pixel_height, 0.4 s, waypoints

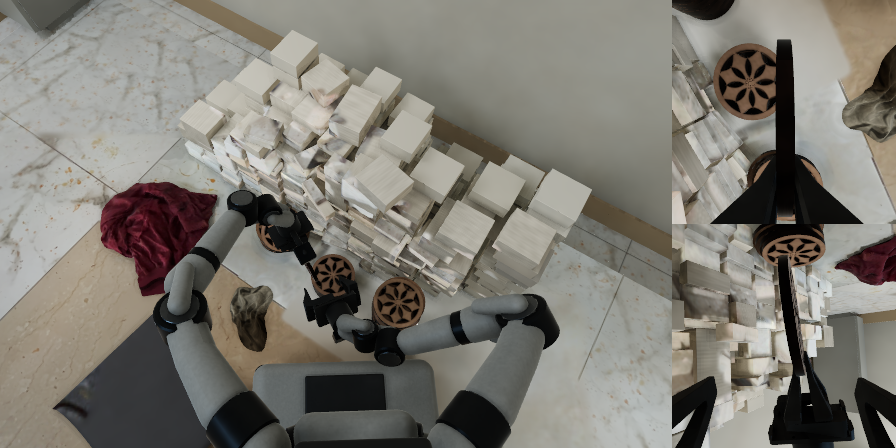R -16 1068 310, -36 50 79, -92 -6 -38, 88. L -82 1078 415, 19 96 -20, -86 7 -50, 9. Camera 1382, 1 91 41, 100 -1 0

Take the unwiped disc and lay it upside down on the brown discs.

R377303341470537527502 L287242262540466481491
